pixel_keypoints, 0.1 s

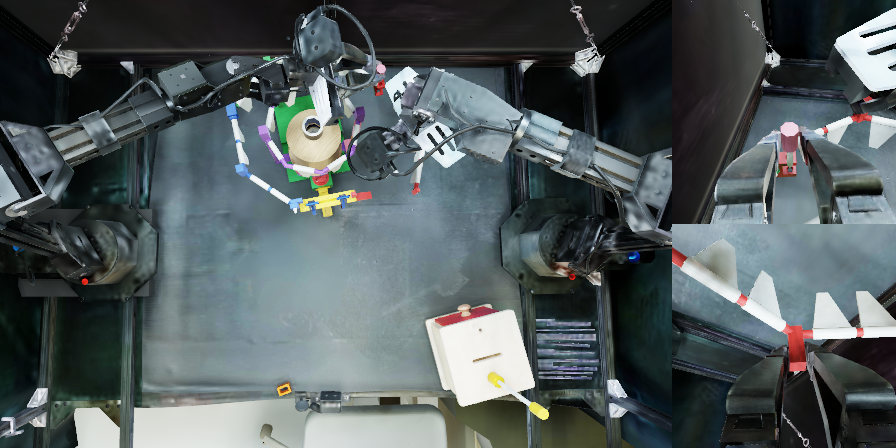R 156 -162 650, 19 -6 98, -56 -83 6, 12. L 64 -242 615, 93 -18 32, 21 97 -7, 13. Camera 857, 2 -9 -100

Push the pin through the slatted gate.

R596332500595364501589349500 L470271483545274480542255479
